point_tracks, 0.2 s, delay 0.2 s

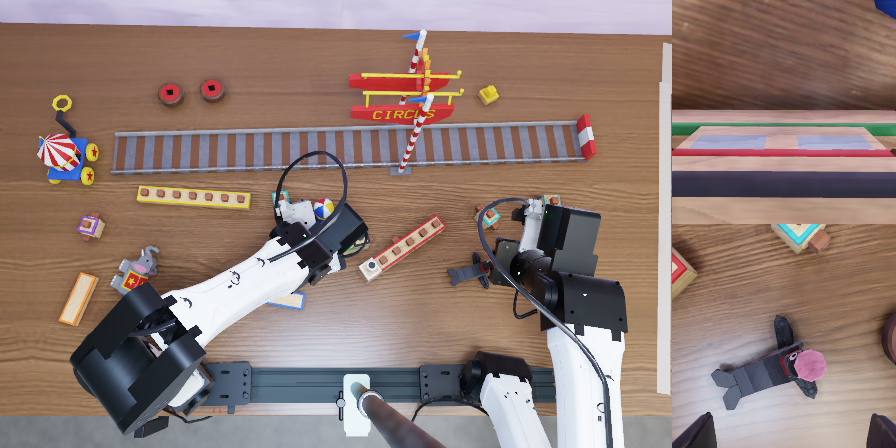R 284 52 767, 4 -14 99, 99 16 -1, 48. L -56 62 866, -8 5 100, 96 -25 9, 80. Camera 912, 2 -28 -96
0: (538.5, 273.7, 0.649)
1: (489.4, 252.1, 0.768)
2: (530.6, 259.0, 0.767)
10: (306.9, 259.7, 0.747)
11: (332.0, 251.0, 0.871)
12: (279.3, 264.7, 0.862)

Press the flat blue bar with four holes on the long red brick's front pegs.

0: (538.3, 273.6, 0.649)
1: (489.6, 252.0, 0.768)
2: (530.4, 258.8, 0.767)
10: (308.6, 281.7, 0.723)
11: (337.9, 273.3, 0.845)
12: (282.1, 279.1, 0.841)
